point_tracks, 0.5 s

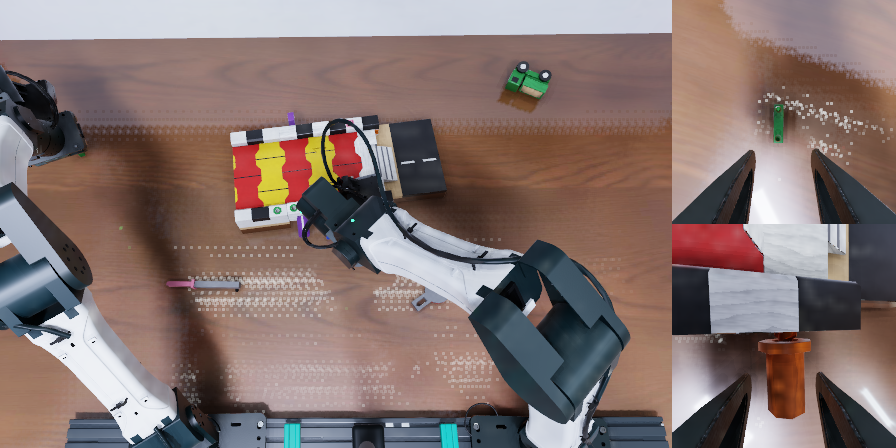R 74 11 808, 24 -9 97, 94 -21 -25, 46. L -482 -149 848, -16 -13 98, 94 -32 11, 41. Camera 794, -2 -35 -93
0: (366.8, 238.9, 0.692)
1: (360.9, 234.2, 0.816)
2: (397.9, 226.3, 0.800)
10: (36.7, 137.9, 0.730)
11: (84.8, 136.1, 0.851)
12: (50.7, 146.5, 0.844)

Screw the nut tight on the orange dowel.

0: (341.9, 244.1, 0.706)
1: (362.7, 231.8, 0.823)
2: (394.2, 220.9, 0.786)
10: (36.7, 137.9, 0.730)
11: (84.9, 136.1, 0.851)
12: (50.6, 146.5, 0.844)
